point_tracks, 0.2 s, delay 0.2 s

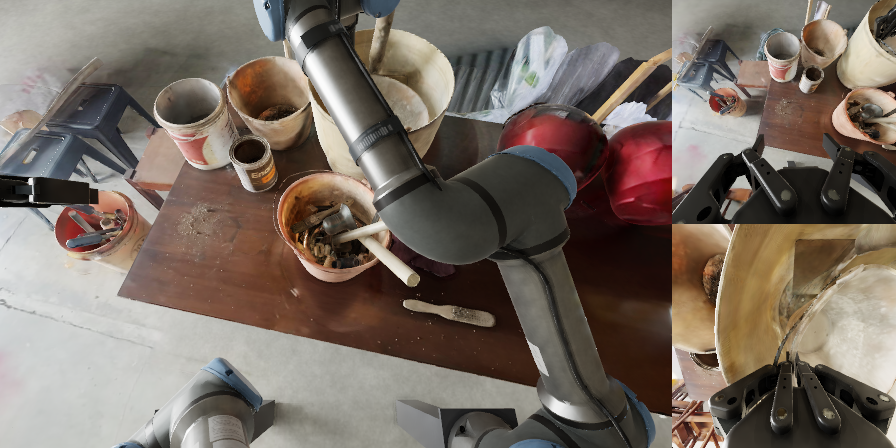R 3 -304 753, 1 56 83, 100 2 -2, 6. L -377 -37 431, 1 -2 100, 100 -1 -1, 87. Camera 790, 0 -43 -90
0: (336.9, 47.5, 0.653)
1: (331.8, 98.5, 0.753)
2: (342.4, 98.6, 0.752)
10: (-41.9, 188.9, 0.311)
11: (102.4, 196.8, 0.431)
12: (25.5, 197.8, 0.431)

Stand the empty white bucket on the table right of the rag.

0: (336.1, 0.2, 0.529)
1: (331.2, 63.9, 0.637)
2: (341.0, 64.3, 0.636)
